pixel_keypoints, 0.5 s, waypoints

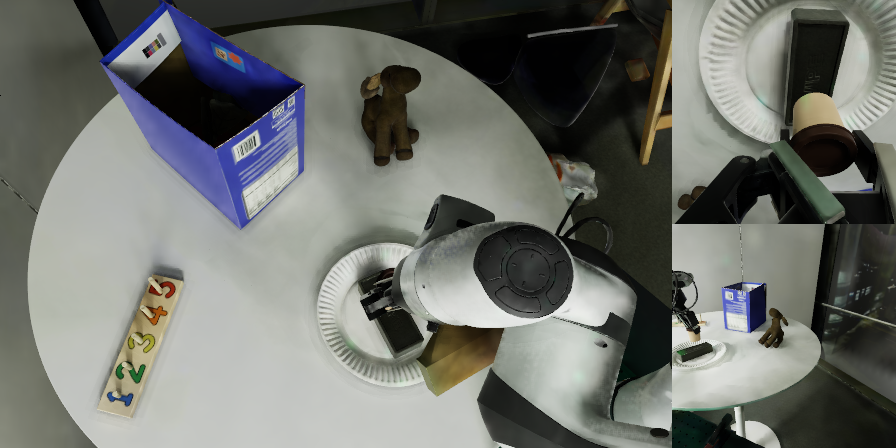R 80 87 719, -17 15 97, -88 41 -22, 51. Camera 798, 1 -45 -89

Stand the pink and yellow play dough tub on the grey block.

R583595520565593511546607523
